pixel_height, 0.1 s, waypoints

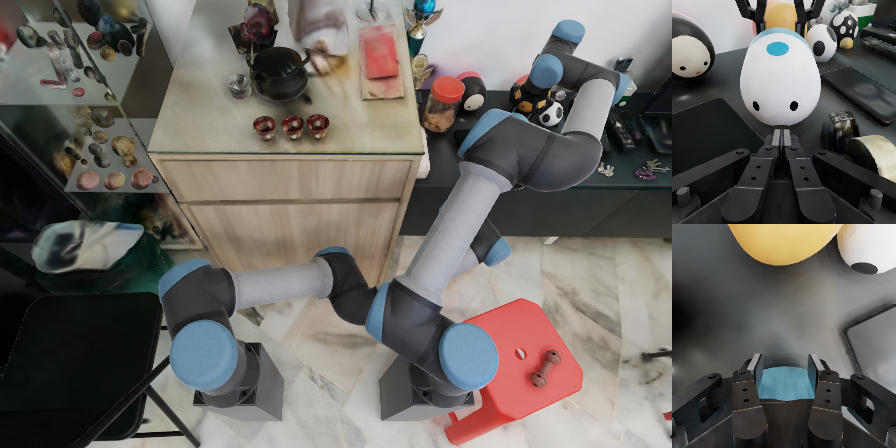R 629 883 949, 0 100 1, 84 0 -54, 41. L 533 916 792, 48 46 75, 84 1 -54, 1. Camera 1104, 2 86 51, 100 -2 0

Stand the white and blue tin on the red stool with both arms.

R522114216497500502500 L499155190500500500499
